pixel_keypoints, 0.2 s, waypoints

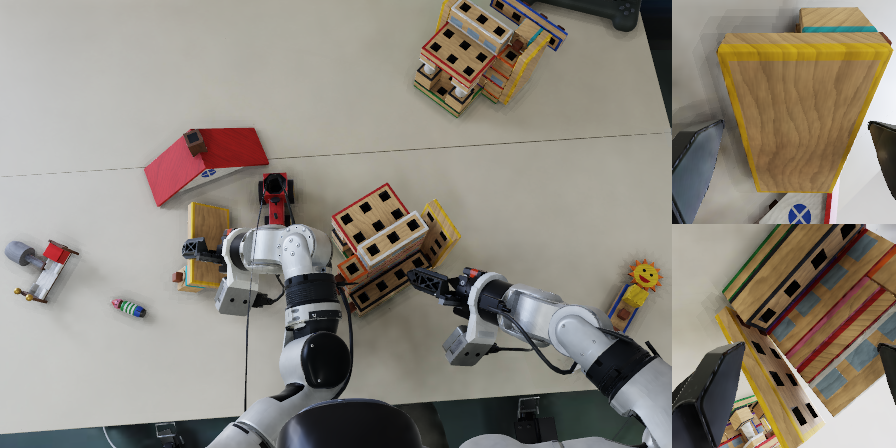R 133 74 853, -56 -18 81, -80 -16 -58, 75. L -184 46 946, -61 8 79, -79 -18 -59, 82. Camera 950, 0 -31 -95

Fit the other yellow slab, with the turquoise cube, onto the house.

R666620500623588501571576498 L418542503357543514399553493
